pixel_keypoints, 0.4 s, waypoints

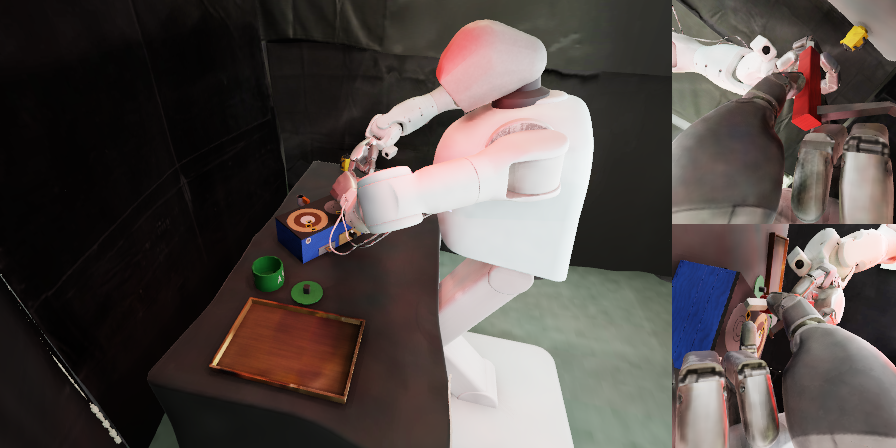R 99 -158 1294, 13 87 -48, 79 -38 -48, 25, tips -44 -78 197, -42 -110 197, -24 -78 95, -3 -79 90, 15 -86 80. L 76 -134 1225, 38 -12 92, -88 -34 33, 14, tips -43 83 193, -44 106 193, -26 77 97, -6 78 92, 12 85 81. Camera 784, 0 -82 -58

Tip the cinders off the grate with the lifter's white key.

R522383509521428511534417507t500499500i500501500 L510439500521437498526440502i500500500
